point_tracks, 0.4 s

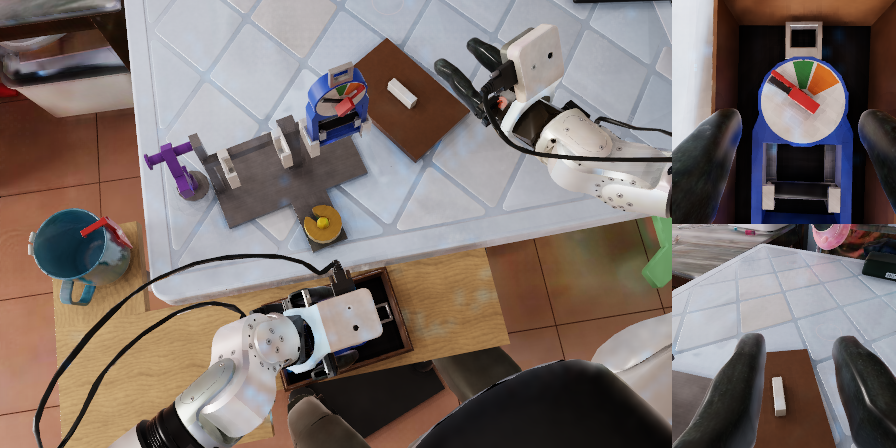R 136 -181 574, -58 -71 41, 81 -57 16, 35. L 7 118 619, 49 6 87, 31 92 -23, 63. Camera 680, 0 -25 -97
0: (540.8, 127.7, 0.525)
1: (440.6, 71.7, 0.570)
2: (478.9, 45.9, 0.578)
10: (283.2, 337.6, 0.514)
11: (353.0, 359.0, 0.609)
12: (331.2, 290.6, 0.629)

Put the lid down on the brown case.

0: (507.1, 127.2, 0.586)
1: (417.2, 108.6, 0.663)
2: (446.9, 83.8, 0.673)
10: (274.7, 337.7, 0.494)
11: (349.4, 360.8, 0.588)
12: (327.3, 290.0, 0.608)
